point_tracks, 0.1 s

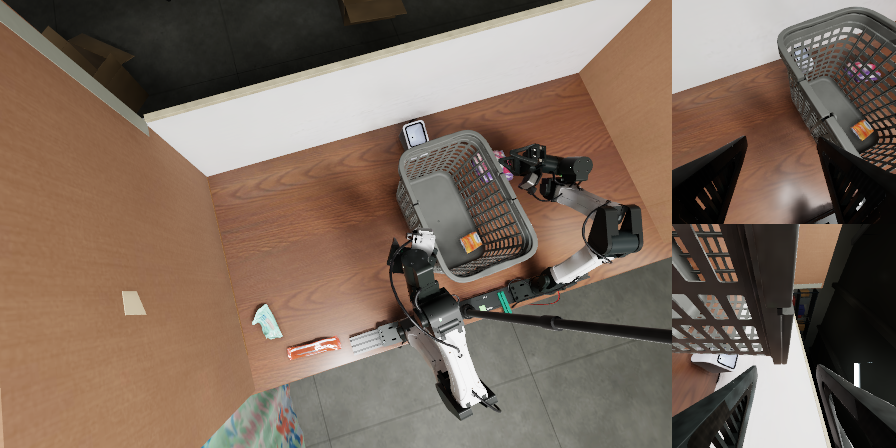R 543 -211 988, -99 -16 -5, 8 -22 -97, 57. L 197 53 858, 2 -57 82, 99 10 5, 74. Camera 1190, 0 -22 -97
0: (544.2, 163.5, 0.994)
1: (500.7, 162.3, 1.026)
2: (515.8, 151.8, 0.951)
10: (416.4, 274.1, 0.759)
11: (424.6, 244.9, 0.860)
12: (391.0, 241.7, 0.855)

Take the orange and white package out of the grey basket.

0: (544.2, 163.5, 0.994)
1: (500.6, 162.4, 1.026)
2: (515.8, 151.7, 0.950)
10: (434.3, 261.9, 0.750)
11: (450.5, 238.9, 0.843)
12: (419.0, 223.8, 0.840)
